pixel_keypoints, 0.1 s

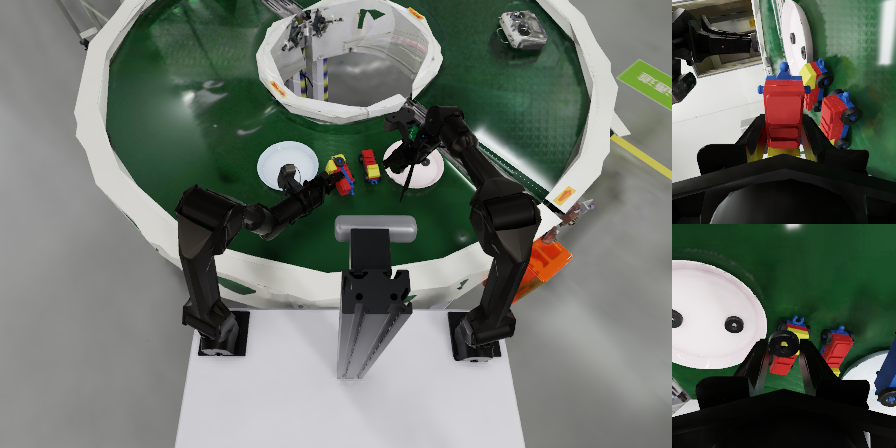R 165 -151 1006, -26 27 93, -85 39 -35, 27. L 7 -119 1000, 71 -49 50, -30 44 85, 31. Camera 936, 1 -47 -88

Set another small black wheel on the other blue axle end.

R573385471553414469543422469 L469464500501438493505428507
